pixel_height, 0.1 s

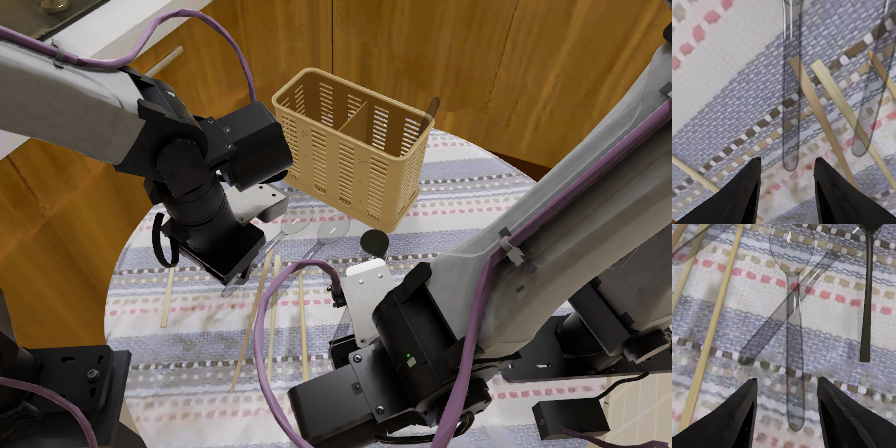R 36 519 205, -17 86 48, 94 0 33, 40. L -132 514 311, 5 100 6, 80 0 -60, 34. Camera 553, 0 80 59, 100 0 0

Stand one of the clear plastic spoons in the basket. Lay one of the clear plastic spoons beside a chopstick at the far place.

R372353016499499499501 L234275020500502500499
